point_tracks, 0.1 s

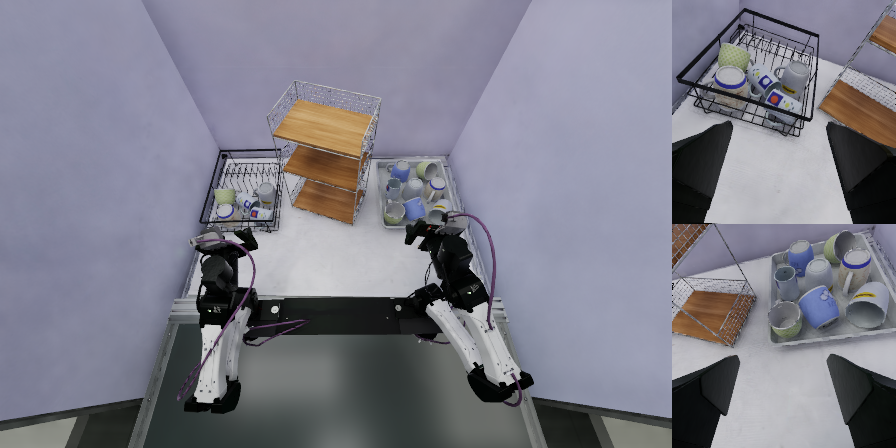R 282 14 803, -2 -73 68, 98 12 16, 91. L -327 31 800, -21 -83 52, 95 -30 -9, 91. Camera 956, -1 -50 -87
0: (433.7, 258.8, 0.721)
1: (407.0, 226.1, 0.794)
2: (438.7, 230.3, 0.812)
10: (234.7, 267.8, 0.737)
11: (250.7, 228.6, 0.795)
12: (219.2, 238.7, 0.805)

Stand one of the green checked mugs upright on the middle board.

0: (423.6, 249.0, 0.751)
1: (403.1, 217.4, 0.831)
2: (433.8, 225.6, 0.842)
